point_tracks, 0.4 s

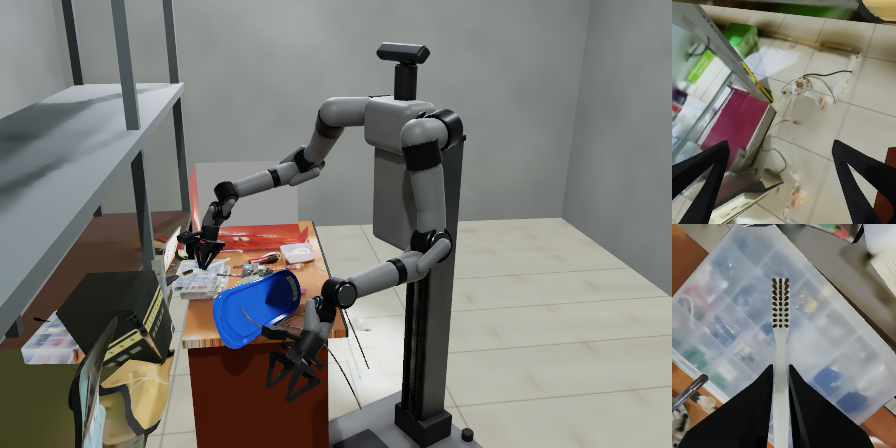R -426 135 1899, -20 97 9, -75 -22 62, 13. L -118 350 1249, -53 81 -26, -53 -7 85, 89. Base. Camera 836, 0 -94 -34
0: (210.1, 229.6, 1.887)
1: (206.4, 267.4, 1.888)
2: (200.0, 264.6, 1.909)
10: (310.7, 340.7, 1.280)
11: (269.1, 381.9, 1.295)
12: (292.3, 397.9, 1.203)
base: (0.000, 0.000, 0.000)

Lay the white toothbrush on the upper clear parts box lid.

0: (209.3, 230.3, 1.885)
1: (207.4, 268.9, 1.879)
2: (197.0, 264.6, 1.912)
10: (310.7, 340.7, 1.280)
11: (269.0, 381.9, 1.295)
12: (292.3, 398.0, 1.203)
